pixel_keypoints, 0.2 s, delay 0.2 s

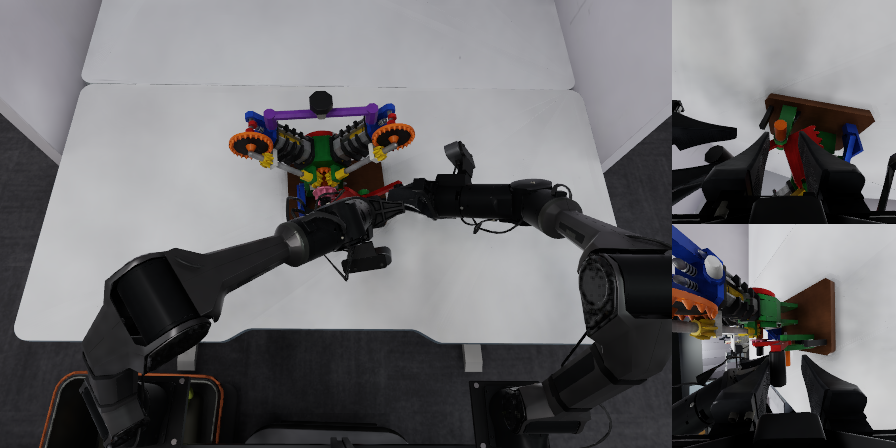R 117 -46 806, -82 -5 57, 54 27 80, 38. L 47 -20 817, 18 -10 98, -97 17 20, 37. Camera 849, 2 -39 -92

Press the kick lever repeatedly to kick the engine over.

R645465461570452459583470467 L504482446505490455536470449
